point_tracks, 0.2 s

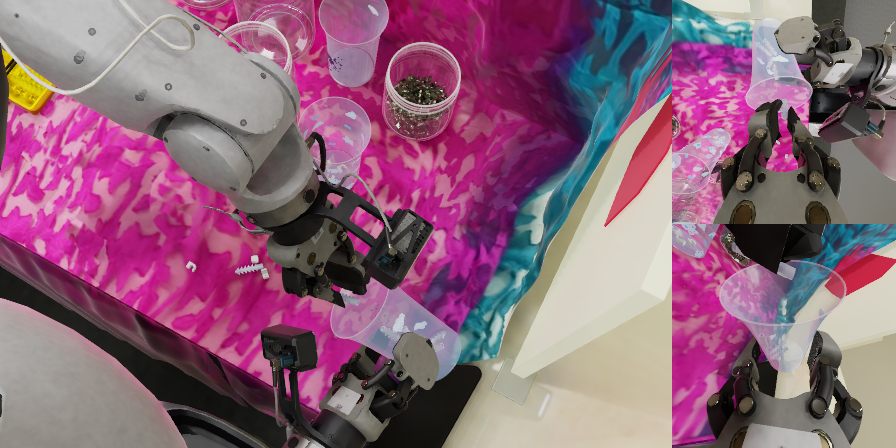R 73 127 834, 57 -73 38, 55 0 -83, 69. L 3 71 797, 36 63 69, -50 75 -43, 7. Camera 946, 0 -32 -95
0: (340.4, 431.8, 0.789)
1: (378.8, 335.3, 0.871)
2: (430.2, 345.9, 0.797)
10: (293.4, 219.4, 0.714)
11: (332.5, 302.6, 0.792)
12: (345.2, 282.2, 0.803)

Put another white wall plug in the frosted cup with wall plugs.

0: (340.5, 431.9, 0.789)
1: (389.6, 337.6, 0.855)
2: (417.8, 343.5, 0.814)
10: (305.0, 229.5, 0.726)
11: (343.9, 308.0, 0.804)
12: (353.2, 293.0, 0.813)
